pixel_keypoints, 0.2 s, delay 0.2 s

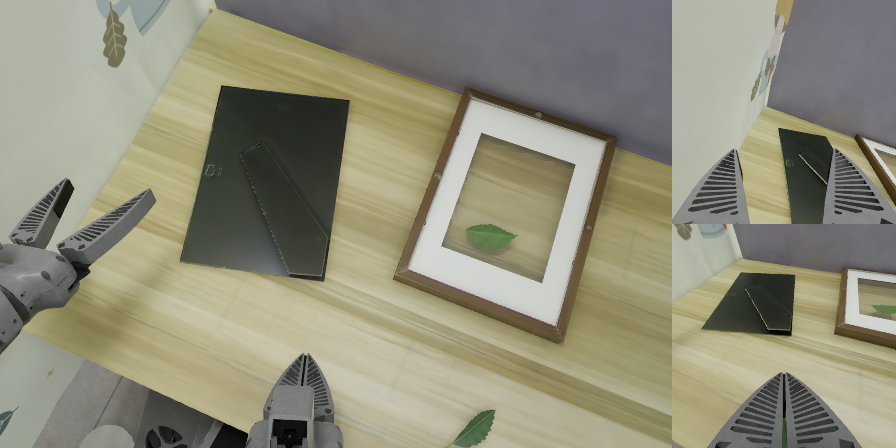R -39 178 755, 3 -41 91, 100 4 -1, 0. L -283 -37 737, 36 -65 67, 92 12 -38, 119. Camera 831, 0 -36 -93

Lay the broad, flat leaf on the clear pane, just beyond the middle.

R502772504483676501499671502
